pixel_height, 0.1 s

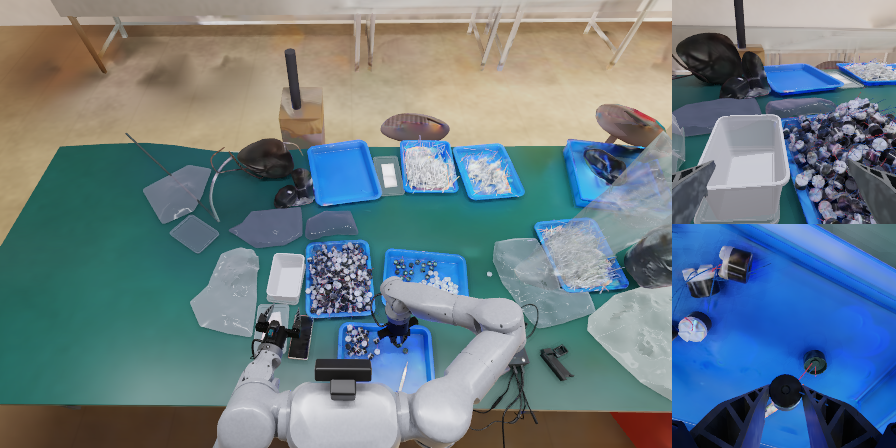R 197 1302 377, 12 94 -32, 93 1 38, 18. L -183 1181 457, 17 26 95, 99 -2 -17, 83. Camera 1368, -1 83 56, 100 1 0

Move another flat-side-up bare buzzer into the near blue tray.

R394355057483498491493
